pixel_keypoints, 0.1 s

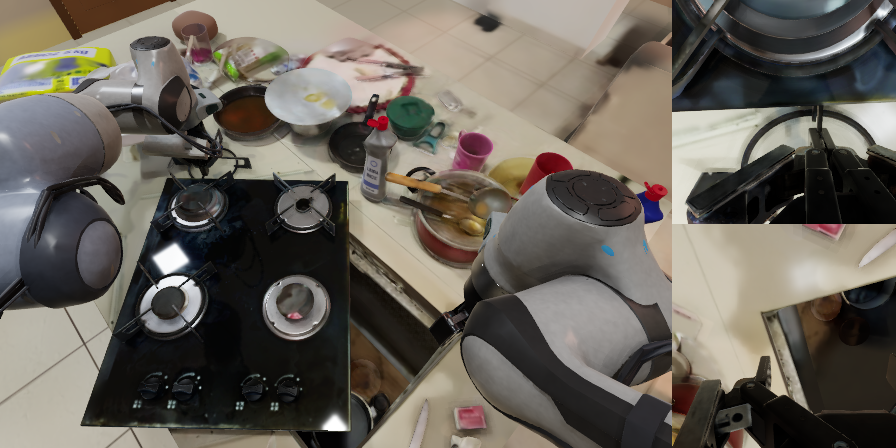R 208 161 586, 0 54 84, -88 39 -25, 88. L -340 -140 944, -2 55 84, -100 -6 2, 3. Camera 764, 0 -54 -84

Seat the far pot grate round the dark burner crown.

R655608500655626501601674499 L354368501366420502372419502
